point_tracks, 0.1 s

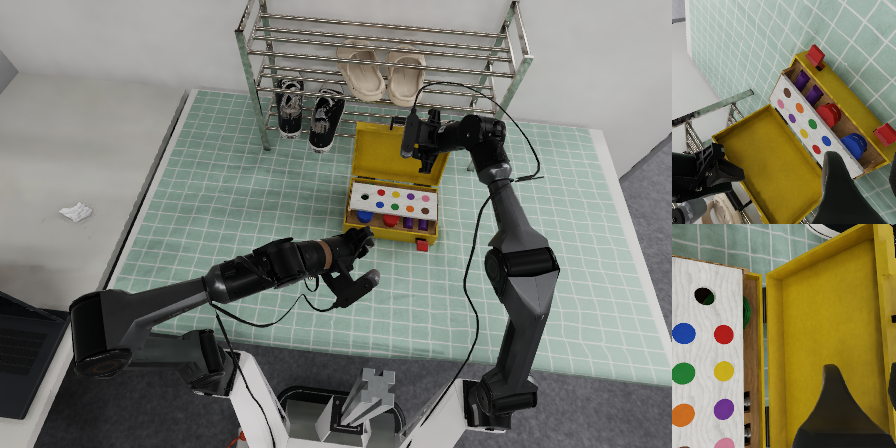R 176 -188 891, -41 -8 91, 16 -99 -2, 30. L 50 46 731, 58 -7 81, -67 54 52, 32. Camera 910, 3 -50 -87
0: (444.2, 138.6, 0.782)
1: (408.6, 155.5, 0.891)
2: (412.0, 134.4, 0.890)
10: (324.6, 256.1, 0.633)
11: (352.6, 254.3, 0.744)
12: (371.2, 240.9, 0.718)

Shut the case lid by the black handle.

0: (441.7, 135.9, 0.784)
1: (410.1, 144.0, 0.898)
2: (414.1, 122.8, 0.887)
10: (324.7, 256.0, 0.633)
11: (352.7, 254.2, 0.744)
12: (371.3, 240.9, 0.718)
